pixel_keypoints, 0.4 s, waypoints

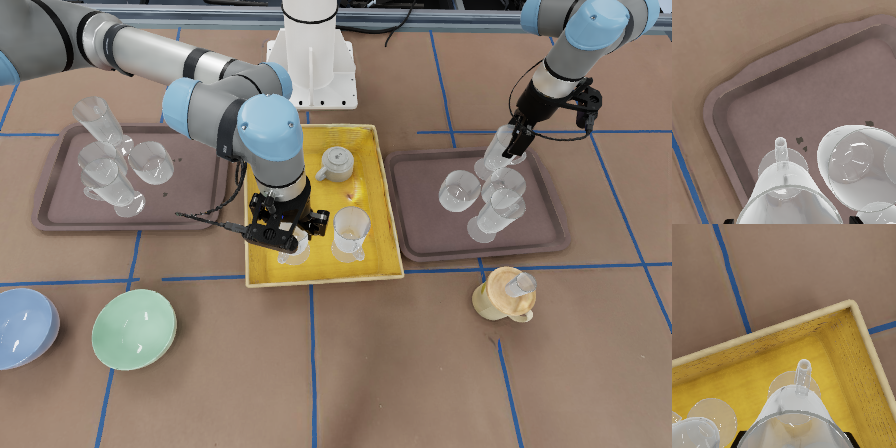R -87 14 740, -5 42 91, -97 -25 6, 73. L 403 -192 867, -5 42 91, -33 85 -41, 87. Camera 809, 5 -42 -91

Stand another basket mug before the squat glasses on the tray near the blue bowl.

R429401358451466381423455379 L710295358673393372680331382
